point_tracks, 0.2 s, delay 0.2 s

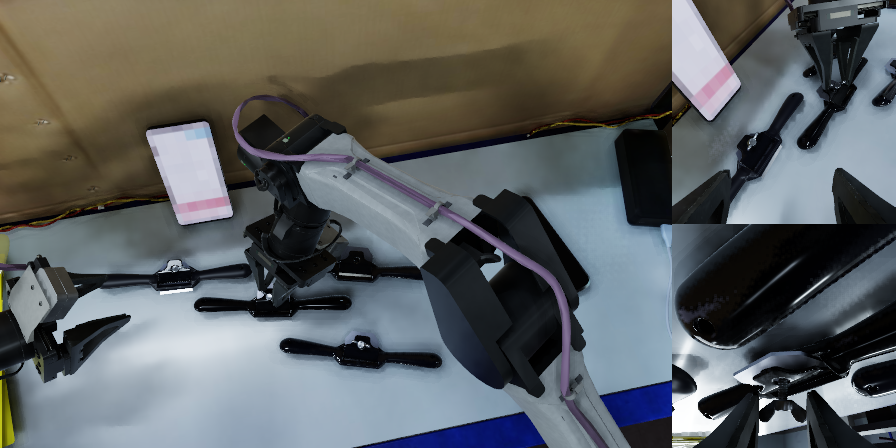R -83 87 735, -32 72 61, 72 61 -33, 24. L -264 89 650, 74 -29 61, 57 74 -35, 53. Camera 739, 0 -42 -91
0: (298.7, 224.6, 0.662)
1: (261.0, 280.2, 0.743)
2: (284.2, 302.0, 0.728)
10: (-9.4, 344.8, 0.577)
11: (120.6, 327.0, 0.637)
12: (93.2, 276.9, 0.663)

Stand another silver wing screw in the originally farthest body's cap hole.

0: (298.1, 222.3, 0.661)
1: (261.1, 278.7, 0.741)
2: (281.9, 298.3, 0.728)
10: (-9.4, 344.5, 0.577)
11: (120.5, 326.7, 0.637)
12: (93.4, 277.1, 0.663)
